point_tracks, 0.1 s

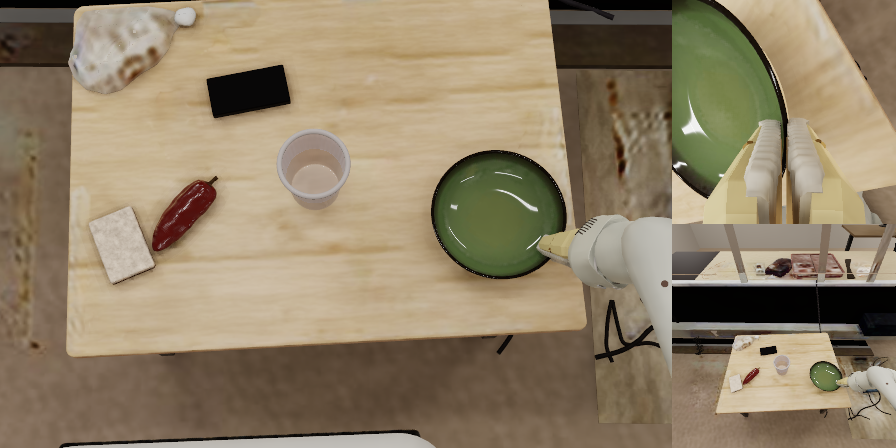R 312 39 1320, -35 1 94, 76 58 28, 9. Camera 1355, 0 -25 -97
0: (600.2, 252.5, 1.208)
1: (542.0, 244.8, 1.316)
2: (555.8, 256.2, 1.324)

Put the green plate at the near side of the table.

0: (600.3, 251.5, 1.205)
1: (543.9, 245.3, 1.315)
2: (553.6, 253.4, 1.321)
